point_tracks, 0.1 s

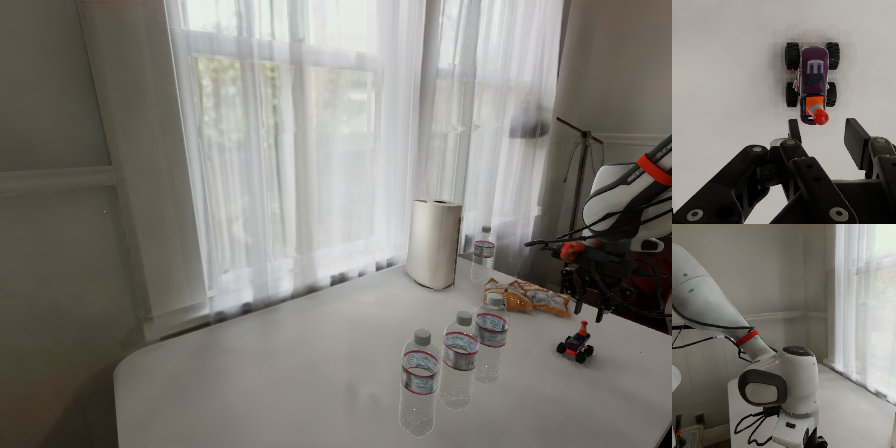R 589 207 764, 2 95 30, -55 -24 80, 38. Camera 536, -1 -96 -29
0: (600.1, 265.7, 0.728)
1: (603.6, 318.7, 0.741)
2: (574.5, 307.3, 0.787)

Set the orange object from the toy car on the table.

0: (599.2, 264.9, 0.731)
1: (602.5, 317.8, 0.743)
2: (573.7, 306.6, 0.790)
